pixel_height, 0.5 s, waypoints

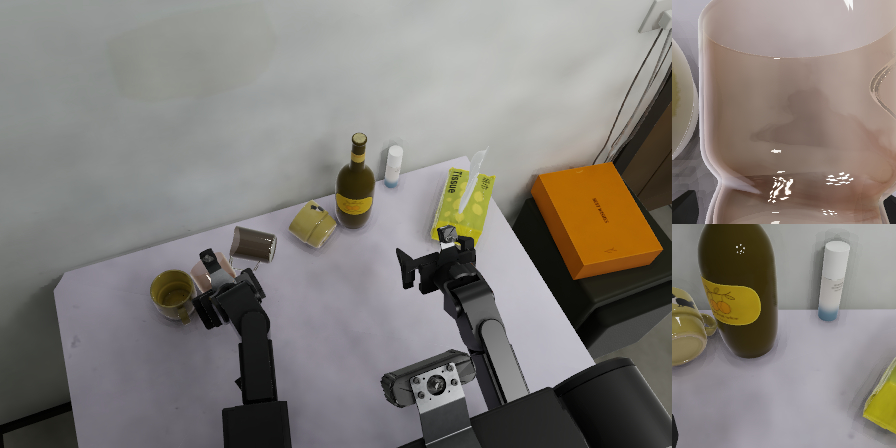R 193 1030 616, -36 36 86, 93 2 37, 99. L -199 1156 566, -29 82 49, 83 -3 55, 82. Camera 1188, 2 84 54, 100 -2 0

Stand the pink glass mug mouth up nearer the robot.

L226296033501501499447
